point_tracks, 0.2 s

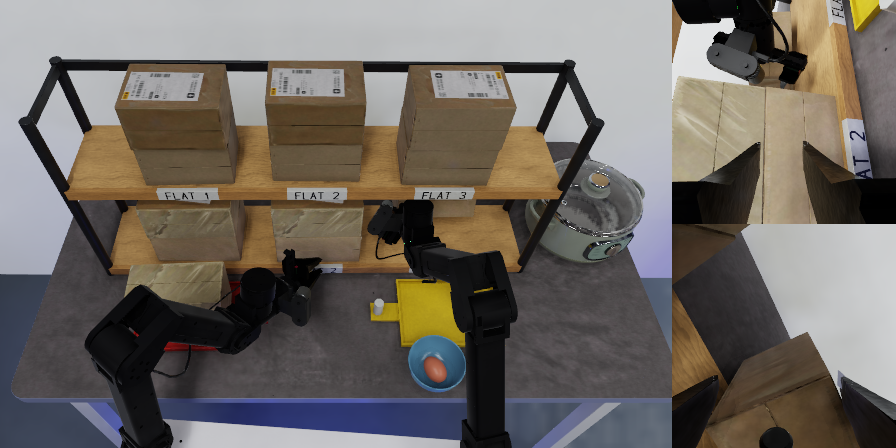R 148 -65 1286, -15 -57 81, 45 -77 -46, 89. L -41 90 1130, 65 -44 62, -1 81 58, 30. Camera 1084, 2 -61 -79
0: (410.9, 225.7, 1.189)
1: (386.6, 214.6, 1.310)
2: (409.4, 178.9, 1.261)
10: (275.7, 296.3, 1.055)
11: (316.5, 275.7, 1.144)
12: (316.3, 257.5, 1.115)

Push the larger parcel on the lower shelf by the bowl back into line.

0: (410.6, 221.5, 1.189)
1: (386.2, 208.8, 1.309)
2: (409.4, 174.0, 1.257)
10: (275.7, 296.4, 1.055)
11: (316.6, 275.8, 1.144)
12: (316.4, 257.6, 1.115)
